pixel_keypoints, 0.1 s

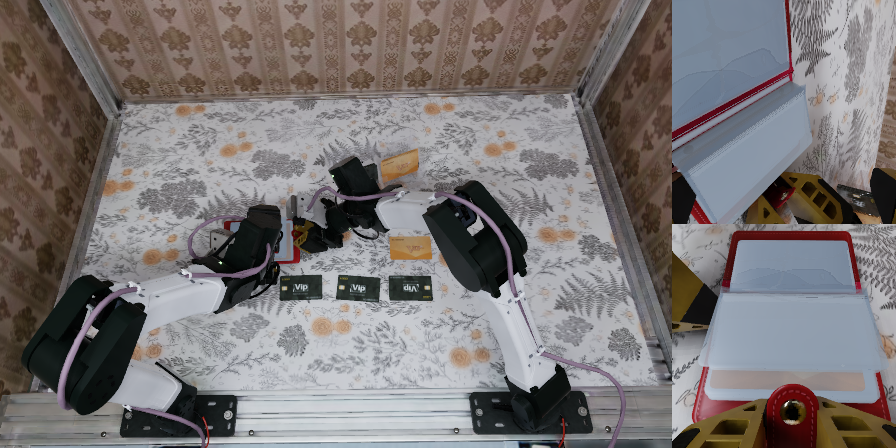R -75 26 1059, -81 35 48, -7 -86 51, 20. L -134 30 1013, 9 -30 95, 8 -95 -31, 93. Camera 947, -3 -50 -86

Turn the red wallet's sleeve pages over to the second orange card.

R510489500464531501463511496 L417551491433472487432556494
